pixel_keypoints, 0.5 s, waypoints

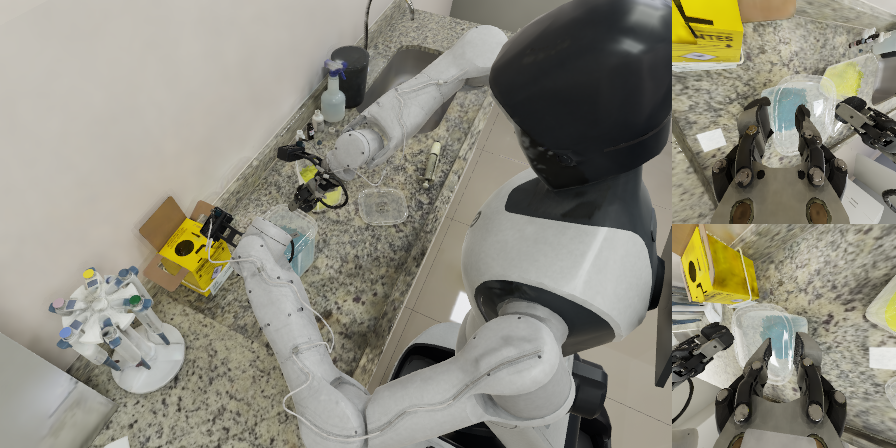R -101 -45 1064, -64 48 59, 52 -29 80, 30. L -178 37 1001, -18 -4 98, 51 -86 6, 32. Camera 996, 0 -60 -80

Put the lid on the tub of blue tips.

R491441507456482510466475504 L429536511433516510424540510
